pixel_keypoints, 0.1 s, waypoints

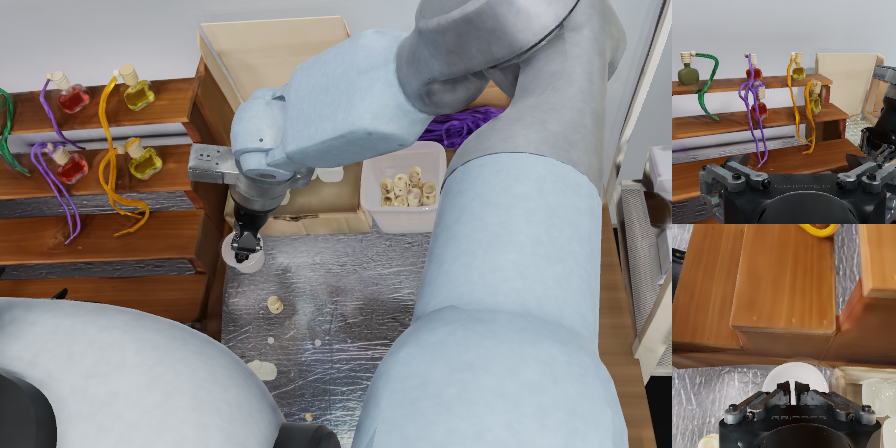R -144 51 990, -24 52 82, 1 -85 53, 7. L -373 66 817, 42 -64 64, 90 22 -36, 104. Camera 840, -17 -53 -83

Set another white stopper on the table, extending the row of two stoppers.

R418476481406549485407532481
